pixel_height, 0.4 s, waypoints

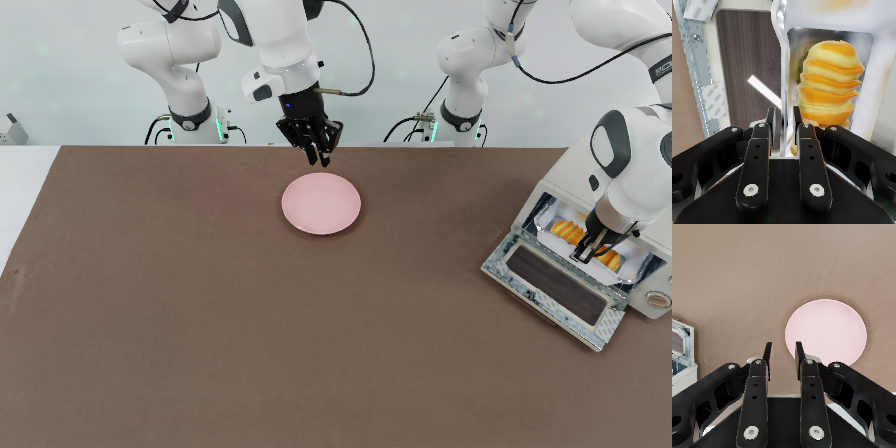R -11 606 601, 24 96 -13, -85 27 45, 26. L 540 745 484, 10 99 14, 65 -17 74, 20. Camera 872, 3 81 59, 100 -4 0

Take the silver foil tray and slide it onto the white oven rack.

R319159266500500500499 L596238215500500500501
